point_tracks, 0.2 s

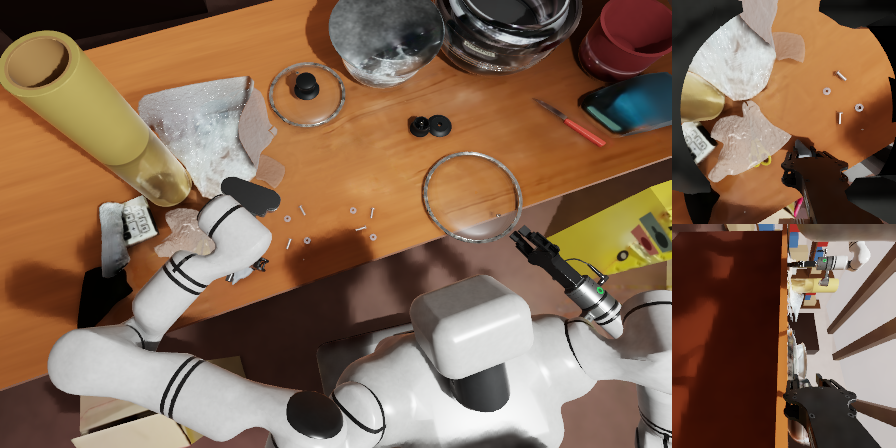R 388 23 793, -67 -70 23, -3 -28 -96, 38. L -188 81 797, -17 24 96, 94 34 8, 30. Camera 801, 0 -30 -95
0: (567.8, 277.4, 0.765)
1: (515.4, 238.6, 0.821)
2: (527.6, 231.4, 0.765)
10: (243.1, 253.3, 0.682)
11: (258.0, 266.6, 0.799)
12: (235.2, 258.8, 0.795)

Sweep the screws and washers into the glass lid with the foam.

0: (558.2, 285.4, 0.777)
1: (510.7, 243.0, 0.830)
2: (523.5, 236.8, 0.774)
10: (243.1, 253.2, 0.682)
11: (255.7, 265.8, 0.798)
12: (237.3, 259.5, 0.795)
